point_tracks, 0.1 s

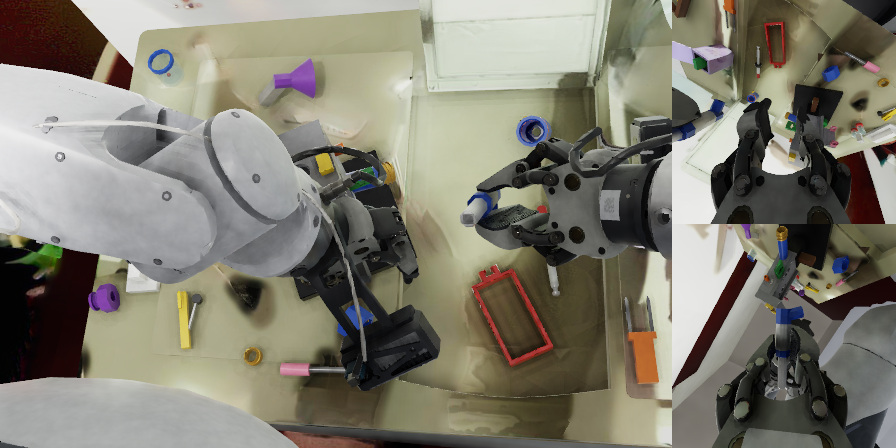R 128 -19 605, -66 -5 75, 15 97 20, 19. L 41 33 658, 50 20 84, -80 48 36, 31. Camera 847, -23 -33 -92
0: (630.2, 205.5, 0.515)
1: (487.8, 177.5, 0.601)
2: (493.0, 223.8, 0.609)
10: (310.8, 235.1, 0.557)
11: (358.4, 273.5, 0.667)
12: (405.0, 247.5, 0.649)

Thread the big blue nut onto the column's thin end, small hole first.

0: (622.6, 231.2, 0.561)
1: (491.3, 207.9, 0.646)
2: (492.3, 230.1, 0.650)
10: (310.9, 235.2, 0.557)
11: (358.6, 273.6, 0.667)
12: (404.8, 247.8, 0.649)
